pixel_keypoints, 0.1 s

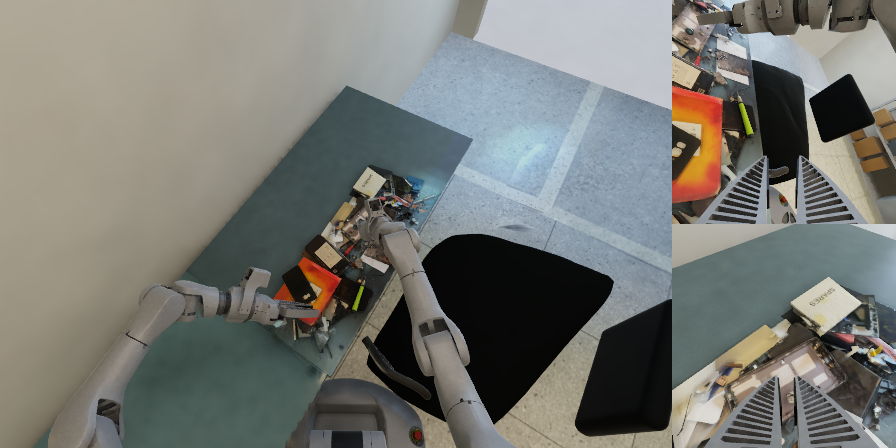R 98 -11 1413, -17 -15 97, 96 -26 13, 15. L -69 237 1125, 84 19 52, 50 13 -86, 31. Camera 1279, -1 -50 -87

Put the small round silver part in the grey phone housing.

R538511487524507488531503487 L435624500480634497470624503
